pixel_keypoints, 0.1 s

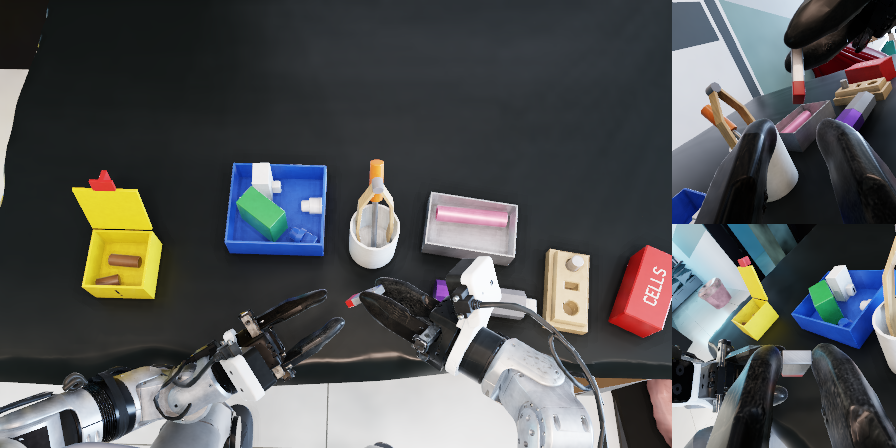R 44 72 620, -80 -44 41, 58 -36 74, 15. L -13 96 655, 86 -51 0, 51 86 8, 21. Camera 740, 0 -38 -92

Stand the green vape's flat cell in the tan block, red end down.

R671697462561602486572590468 L382722508487665508466613507
